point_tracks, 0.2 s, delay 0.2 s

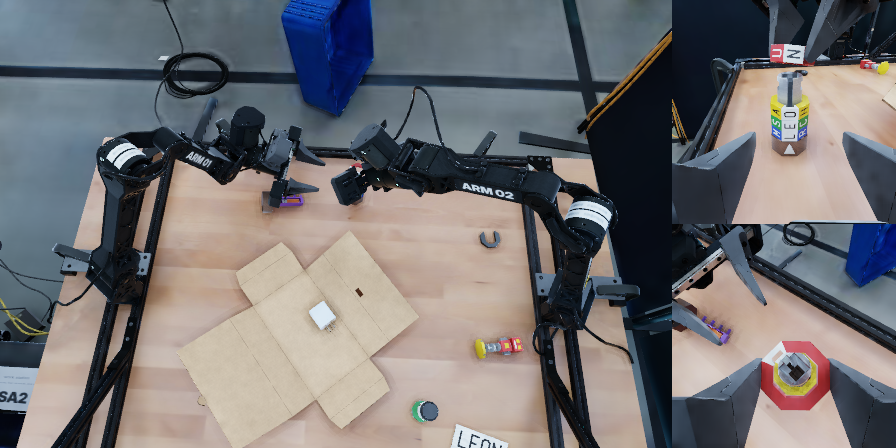R 50 -110 987, -42 -12 90, 82 -47 32, 44. L -43 -109 1036, 95 27 12, -21 90 -38, 61. Camera 992, 1 -38 -92
0: (388.0, 173.9, 0.879)
1: (347.1, 179.4, 0.977)
2: (370.9, 166.7, 0.997)
10: (265.5, 160.6, 1.022)
11: (313.0, 191.6, 1.021)
12: (321.1, 160.8, 1.052)

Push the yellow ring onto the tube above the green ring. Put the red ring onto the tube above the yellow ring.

0: (385.4, 177.6, 0.900)
1: (353.1, 178.4, 1.004)
2: (360.5, 174.4, 1.011)
10: (265.5, 160.6, 1.022)
11: (313.0, 191.7, 1.020)
12: (321.2, 160.6, 1.052)
